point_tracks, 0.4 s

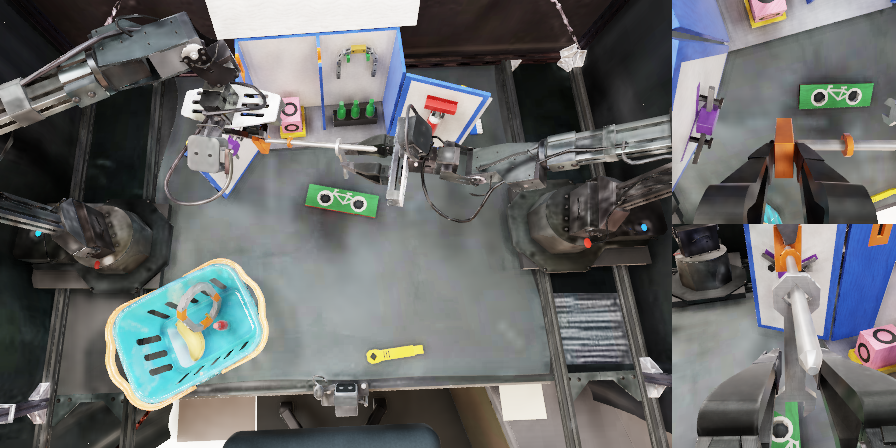R 22 -116 662, -97 -11 23, 17 -95 25, 17. L -133 -152 642, 17 28 94, 97 12 -22, 14. Camera 814, -1 -25 -97
0: (417.4, 163.4, 0.635)
1: (346.7, 167.9, 0.658)
2: (350.1, 148.9, 0.667)
10: (226.8, 92.2, 0.529)
11: (267.3, 136.1, 0.638)
12: (249.2, 134.7, 0.645)

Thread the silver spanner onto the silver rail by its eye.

0: (417.4, 163.4, 0.635)
1: (346.1, 171.3, 0.656)
2: (350.6, 145.6, 0.668)
10: (226.7, 92.1, 0.529)
11: (263.5, 135.7, 0.640)
12: (252.7, 134.9, 0.644)
